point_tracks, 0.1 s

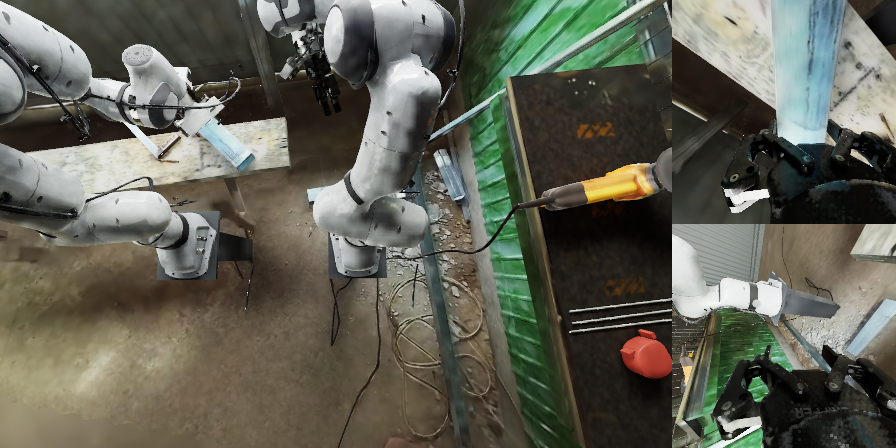R -8 -350 854, 33 86 38, -35 -26 90, 88. L -459 -348 954, -1 13 99, -68 72 -10, 87. Camera 936, 1 -13 -99
0: (319.9, 74.3, 0.808)
1: (339.5, 112.7, 0.805)
2: (327.9, 116.3, 0.902)
10: (189.5, 108.0, 0.835)
11: (196.5, 137.1, 0.949)
12: (218.4, 116.5, 0.960)

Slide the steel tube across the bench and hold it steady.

0: (319.0, 76.0, 0.824)
1: (336.6, 113.3, 0.814)
2: (326.5, 118.1, 0.913)
10: (190.8, 108.8, 0.843)
11: (197.9, 137.2, 0.957)
12: (218.9, 117.4, 0.968)
